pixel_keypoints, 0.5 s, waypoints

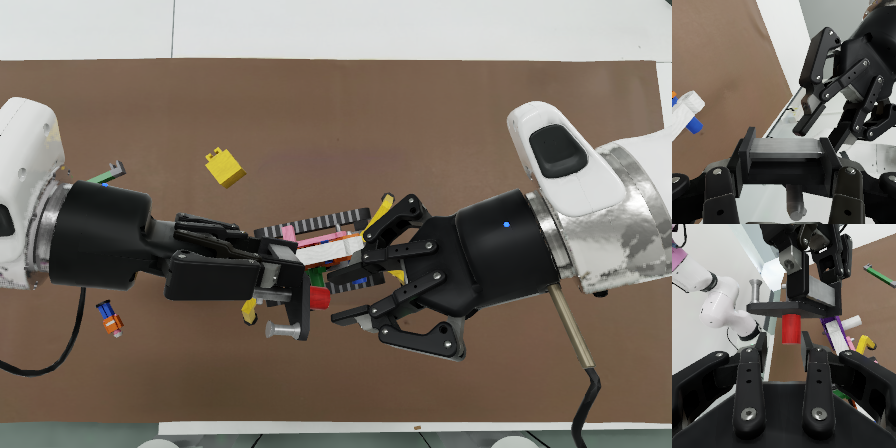R 8 65 309, -84 35 42, -9 -84 53, 36. L -48 36 313, 88 19 44, 39 25 -89, 55. Camera 748, 0 -11 -99

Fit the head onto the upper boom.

R613547543490645542487567532 L300525500454569561444549448
